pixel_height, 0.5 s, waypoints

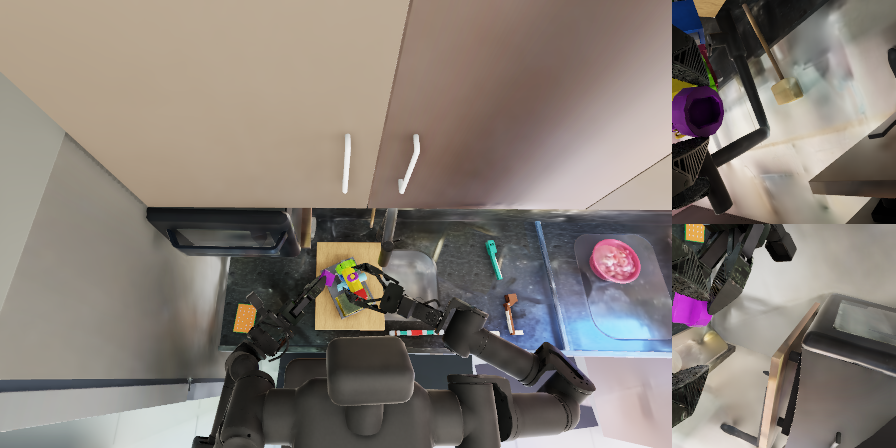R 44 1024 260, -88 14 45, 40 -30 87, 60. L -27 1088 275, 67 -2 74, 26 -93 -26, 47. Camera 1347, 1 92 39, 100 -1 0

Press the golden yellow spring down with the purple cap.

R347277324500500500499 L332272312491513450455
